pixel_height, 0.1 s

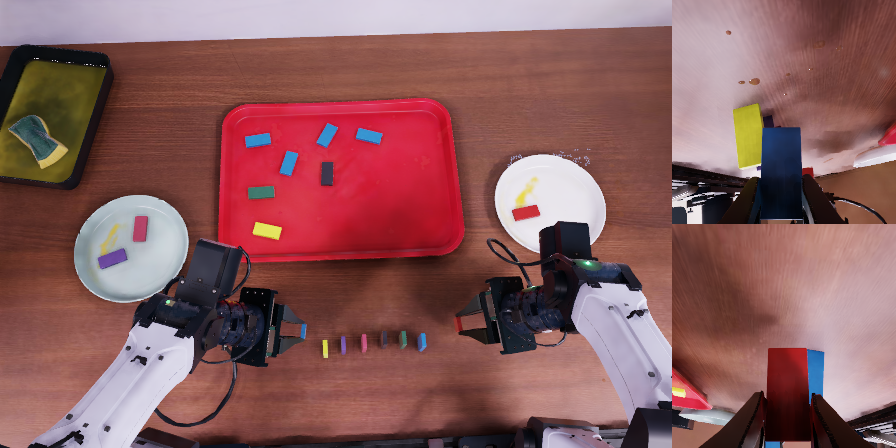R 192 836 169, -59 81 2, 14 13 -98, 19. L -57 830 158, 66 75 6, 12 -19 97, 19. Camera 902, 0 93 36, 100 0 0

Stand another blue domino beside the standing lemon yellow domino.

R456332057492506510493 L296340060488488496494
